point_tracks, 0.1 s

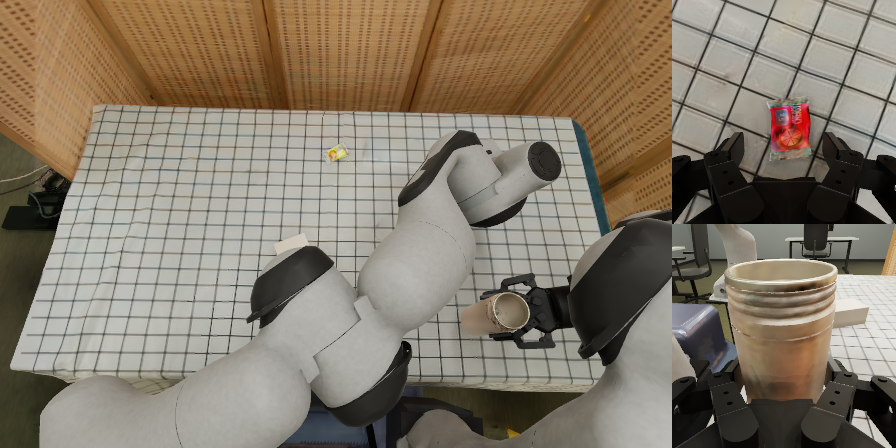R 299 177 701, -95 19 24, -10 -93 36, 63. L 303 -71 922, -13 10 99, 93 -32 15, 68. Camera 863, 1 -36 -93
0: (560.4, 307.4, 0.671)
1: (497.2, 338.4, 0.686)
2: (486.5, 294.4, 0.715)
10: (480.2, 186.3, 0.804)
11: (470.9, 190.6, 0.929)
12: (440.2, 201.3, 0.916)

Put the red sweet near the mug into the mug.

0: (560.5, 307.4, 0.671)
1: (494.5, 327.4, 0.693)
2: (489.0, 304.7, 0.708)
10: (479.5, 186.6, 0.816)
11: (470.2, 189.0, 0.941)
12: (440.0, 200.2, 0.928)
